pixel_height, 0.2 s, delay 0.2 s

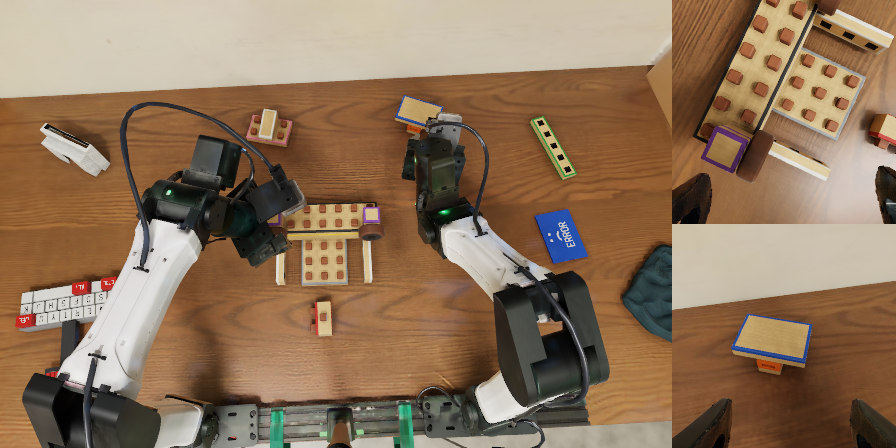R 175 746 452, 14 43 89, 99 1 -16, 55. L -114 711 264, 41 89 21, 48 -2 -88, 81. Camera 911, -1 94 35, 100 1 0

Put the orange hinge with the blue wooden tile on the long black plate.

R432131118500497500501 L239247199496476513501
